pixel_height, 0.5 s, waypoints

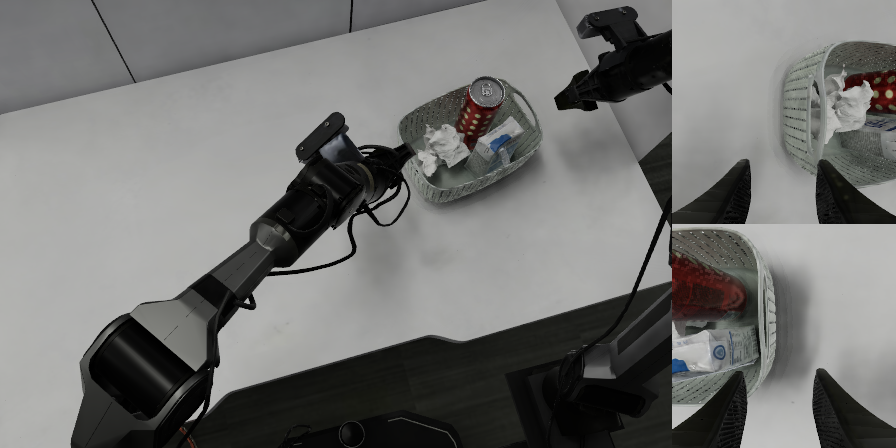R 351 770 475, -35 91 22, 88 23 42, 34. L 61 773 348, 33 83 45, 77 -51 38, 34. Camera 933, 0 94 34, 100 0 0

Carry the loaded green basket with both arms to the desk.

R582093177501498498499 L374176167501500498499
